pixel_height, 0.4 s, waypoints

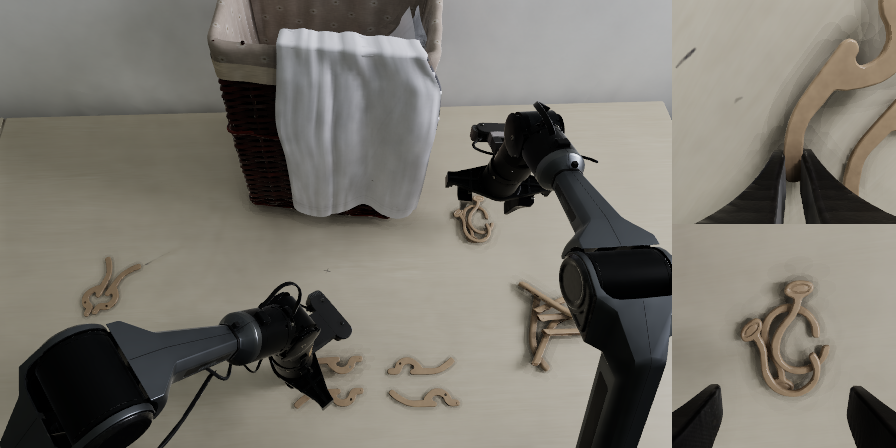R 266 769 461, -1 100 7, 100 1 -10, 70. L -53 834 188, 2 100 -2, 63 -3 -78, 8. Camera 855, 1 88 48, 100 -1 0

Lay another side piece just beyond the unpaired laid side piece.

R486203087500500500500 L297375014498501501513
